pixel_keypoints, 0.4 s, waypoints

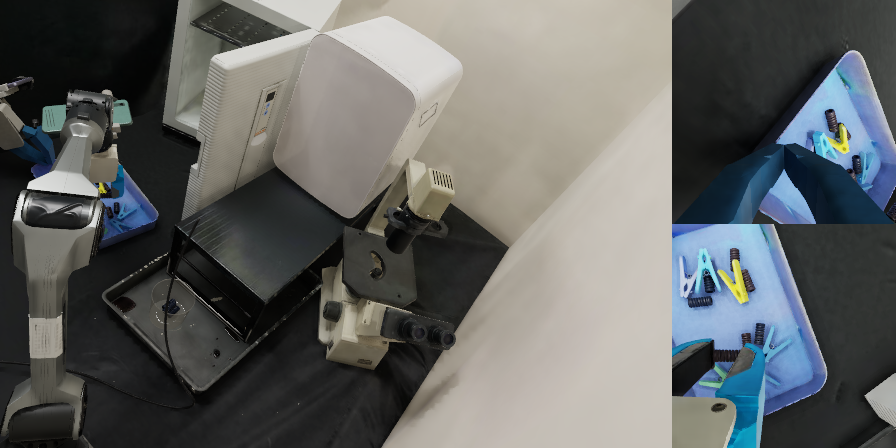R -518 -66 1020, -38 37 85, 89 -9 44, 28. L -675 -151 1071, 26 57 78, 96 -22 -16, 0. Camera 900, 35 -66 -67

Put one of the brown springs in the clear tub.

R289475409288512427299515412 L173349501217404501210407501
